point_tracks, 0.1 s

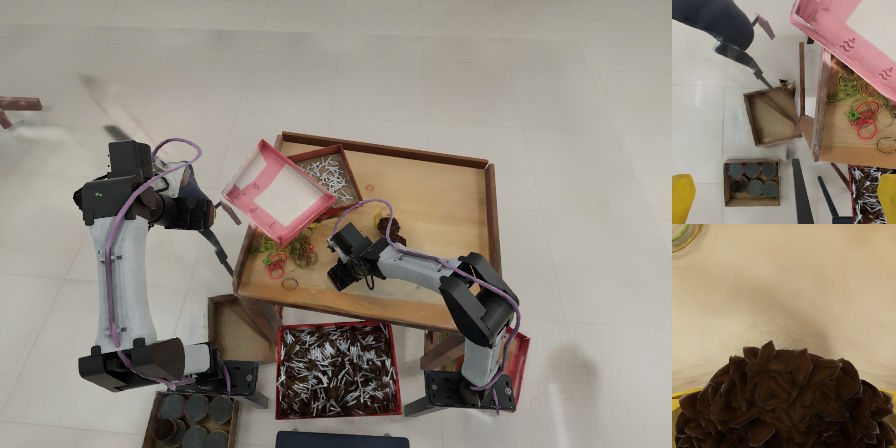R 34 128 1013, -23 23 94, 79 -52 32, 75. L -326 -20 773, 1 7 100, 100 5 -2, 94. Camera 957, 2 -51 -86
0: (361.2, 264.8, 0.900)
1: (334.7, 280.0, 0.998)
2: (361.5, 260.8, 1.029)
10: (153.2, 208.3, 0.653)
11: (209.1, 216.1, 0.772)
12: (155.5, 213.3, 0.774)

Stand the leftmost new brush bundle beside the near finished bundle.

0: (361.2, 264.8, 0.900)
1: (335.9, 279.1, 0.999)
2: (360.4, 261.6, 1.027)
